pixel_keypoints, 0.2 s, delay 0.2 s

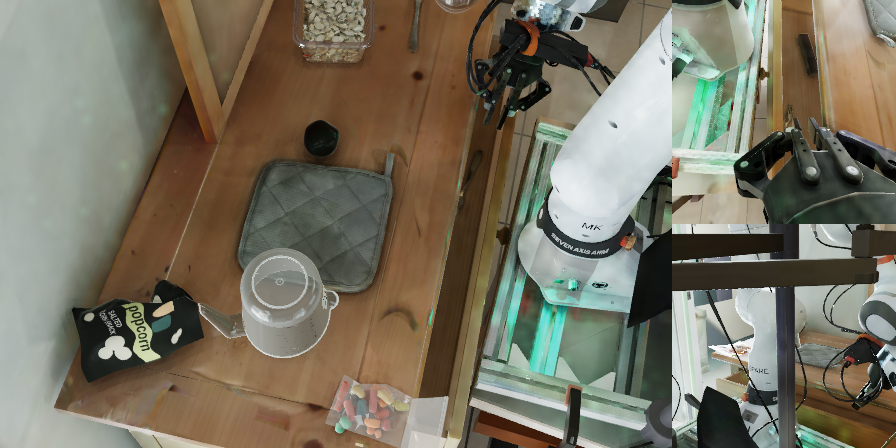R 265 -176 1397, -29 83 48, -95 -30 -5, 18. Camera 1122, 0 -49 -87

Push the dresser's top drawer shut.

R708232478679336477669326482
